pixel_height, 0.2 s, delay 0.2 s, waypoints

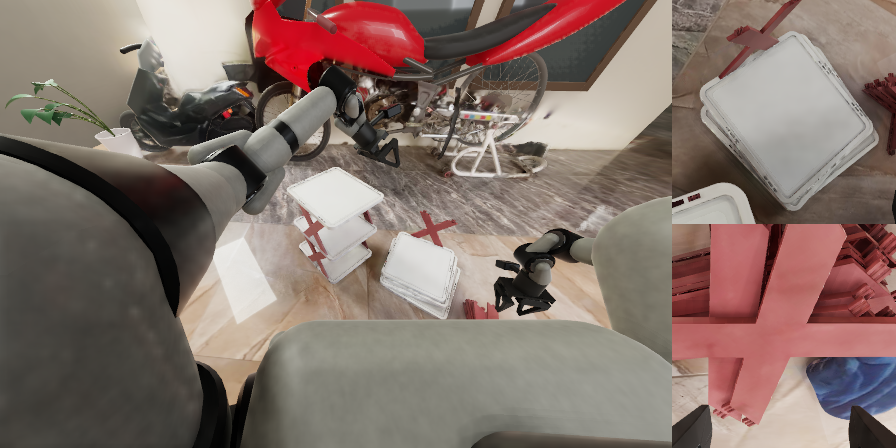R 495 577 223, -3 97 -25, 98 -1 -18, 53. L 148 283 538, 70 71 4, 34 -28 -90, 89. Base. Camera 751, 0 71 70, 100 0 0

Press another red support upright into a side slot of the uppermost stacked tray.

R509304177504513499501 L387160468500500499500 B500500500
